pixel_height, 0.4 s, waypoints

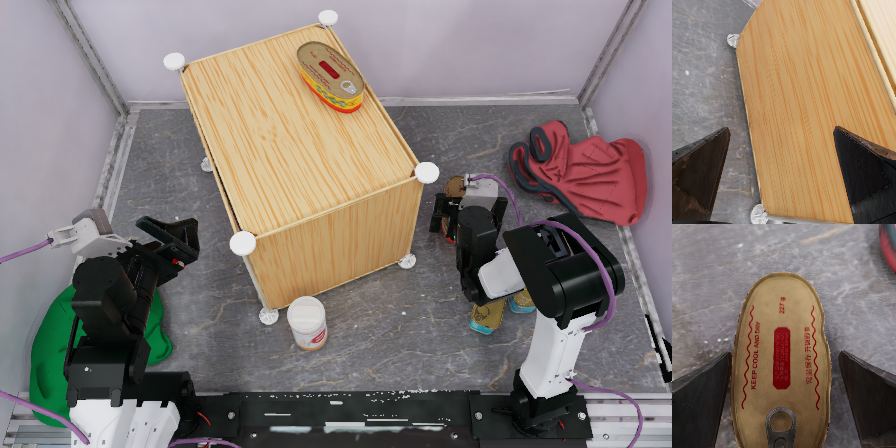R 236 921 568, 10 28 96, 99 0 -11, 84. L -289 707 395, -4 20 98, 82 -56 14, 84. Camera 961, -3 86 50, 100 3 0

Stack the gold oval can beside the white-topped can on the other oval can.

R461215025500502500501 L170235254500500500500
